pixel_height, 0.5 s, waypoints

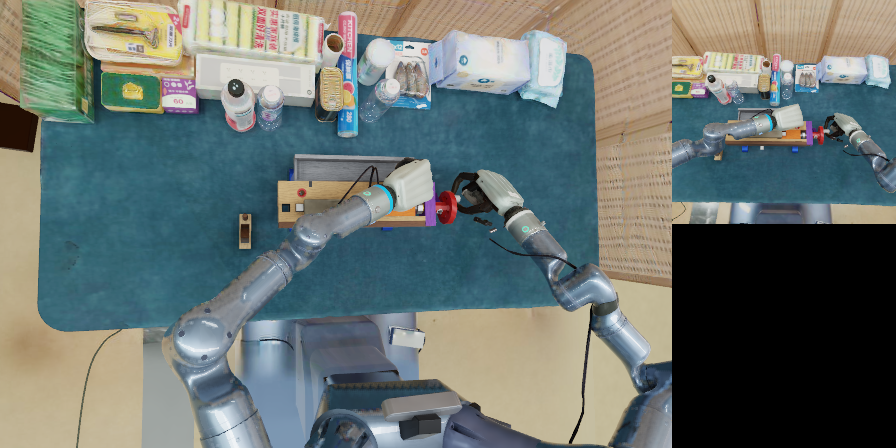R 436 823 93, -76 64 -12, -1 18 98, 15, tips -15 99 110, -35 113 138, -40 78 98, -55 78 85, -68 79 71. L 292 792 111, 6 99 11, 97 -8 23, 0, tips -8 101 105, 11 105 140, 17 79 86, 33 80 75, 51 81 71. Camera 948, 20 98 4, 98 -20 0

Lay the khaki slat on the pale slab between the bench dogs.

R456196141500500500485t500500500i500499500 L395189150499500502500t500500501i500500500l500500500
